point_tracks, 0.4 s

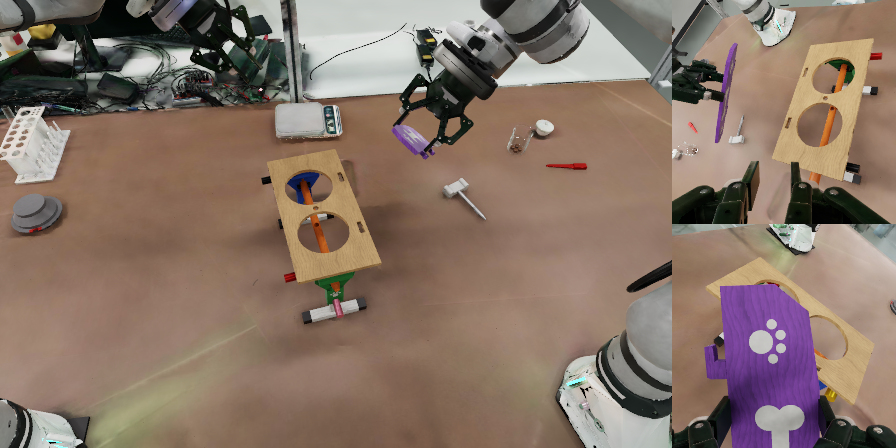R 146 -168 843, -63 69 35, -71 -70 9, 72. L -158 -284 795, 65 65 39, -72 69 3, 30. Camera 857, 0 -62 -79
0: (455.0, 89.2, 0.801)
1: (427.5, 154.3, 0.839)
2: (393.4, 122.5, 0.847)
10: (200.7, 15.6, 0.748)
11: (241.1, 79.9, 0.796)
12: (260.4, 60.9, 0.794)

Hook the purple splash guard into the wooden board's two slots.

0: (429.8, 80.5, 0.798)
1: (394.9, 139.0, 0.829)
2: (375.3, 120.6, 0.831)
10: (199.3, 13.8, 0.745)
11: (240.0, 78.4, 0.793)
12: (259.2, 59.5, 0.792)
